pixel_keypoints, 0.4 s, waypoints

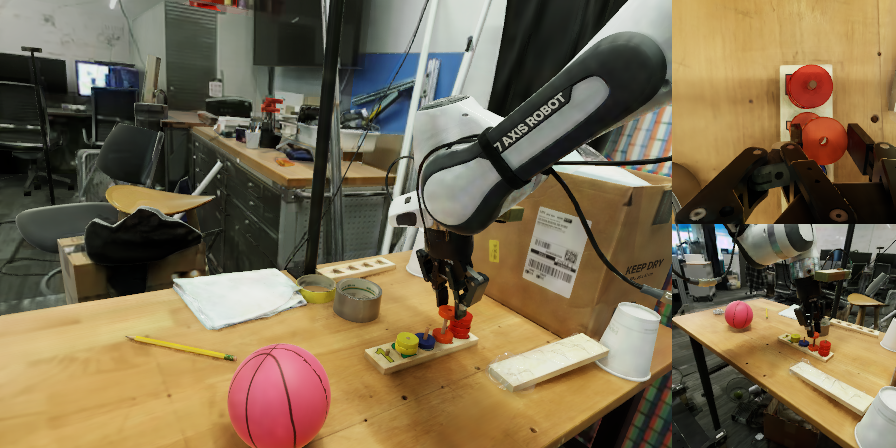R 195 139 706, 16 88 45, 51 32 -80, 35. Camera 406, 10 -95 -30

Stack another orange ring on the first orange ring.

R609534514603613508622632519
